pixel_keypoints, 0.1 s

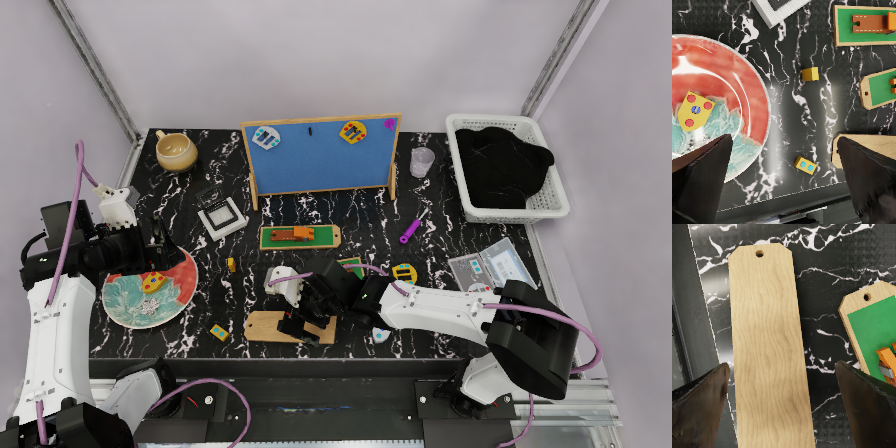R -79 193 833, -72 25 65, 17 -84 51, 84. L -353 65 788, 24 -16 96, 96 -12 -26, 84. Camera 889, 2 -54 -84

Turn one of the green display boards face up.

R502626493455678484464603492 L281573500
